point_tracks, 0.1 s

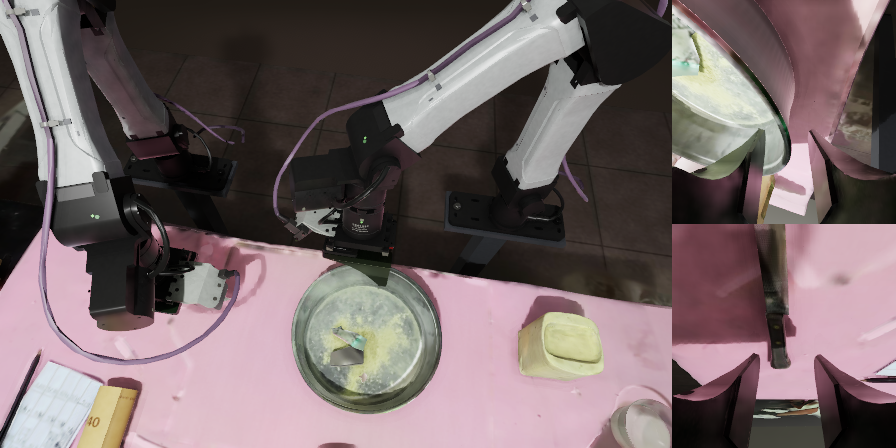R -308 101 627, -13 49 86, -15 85 -50, 44. L 70 74 631, -3 73 68, 18 -66 73, 35. Camera 637, 0 -49 -87
0: (115.5, 256.2, 0.523)
1: (150.4, 269.2, 0.643)
2: (134.2, 306.9, 0.611)
10: (388.5, 213.9, 0.550)
11: (381.4, 257.7, 0.651)
12: (377.9, 283.3, 0.611)

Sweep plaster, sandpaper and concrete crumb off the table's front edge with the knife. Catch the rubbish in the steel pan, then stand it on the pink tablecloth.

0: (100.7, 241.5, 0.492)
1: (140.4, 256.2, 0.612)
2: (123.3, 295.5, 0.581)
10: (395.5, 180.9, 0.510)
11: (384.7, 232.0, 0.612)
12: (381.7, 258.3, 0.572)
